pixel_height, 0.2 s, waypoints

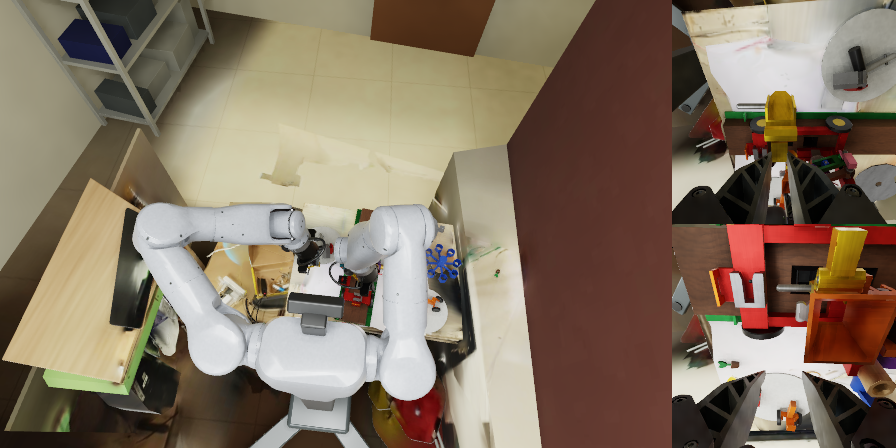R 153 1237 441, 34 94 -6, 19 0 98, 28. L -30 1154 485, 34 94 -6, 19 0 98, 11. Camera 1355, 2 88 48, 100 -2 0

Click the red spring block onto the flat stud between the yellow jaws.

R380289111499500500501 L320263200500499500489
